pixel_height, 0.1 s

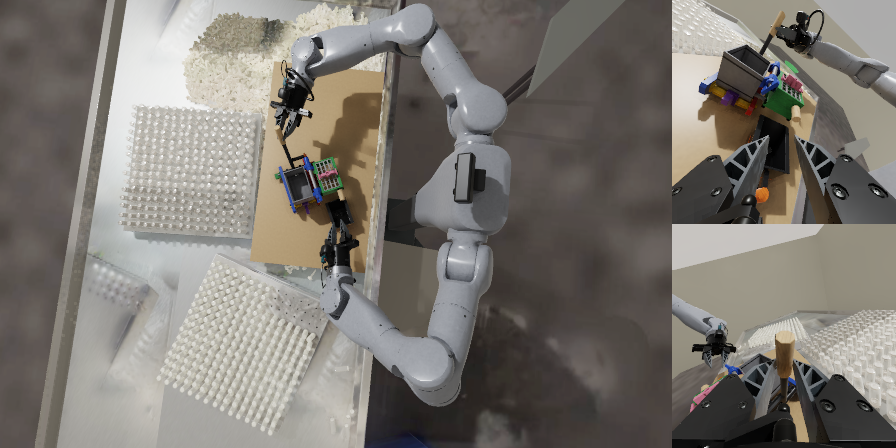R -166 924 330, -36 14 -92, -86 32 38, 18. L 10 989 64, -3 42 91, 75 -58 30, 31. Camera 1167, 0 100 7, 100 0 0

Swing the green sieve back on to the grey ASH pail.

R282137243500500500482 L341214183507504487501
